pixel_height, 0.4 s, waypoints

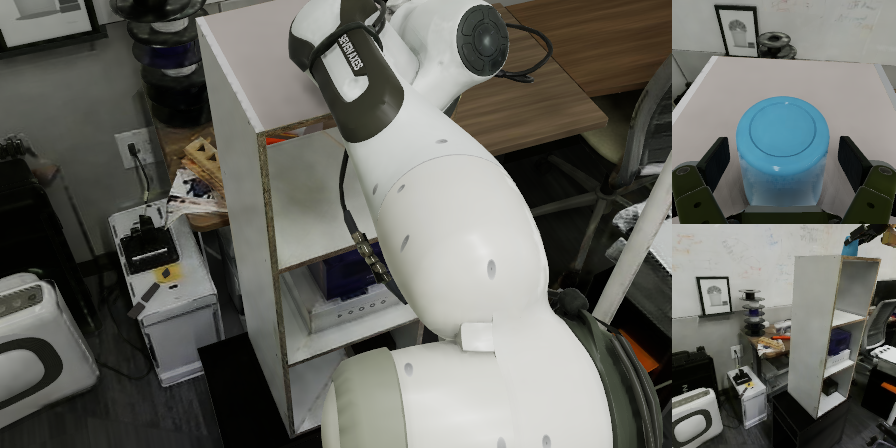R 5 594 865, -41 51 76, 88 0 47, 87. Camera 942, 0 75 66, 100 0 0

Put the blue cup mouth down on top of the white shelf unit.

R339033357501500500501
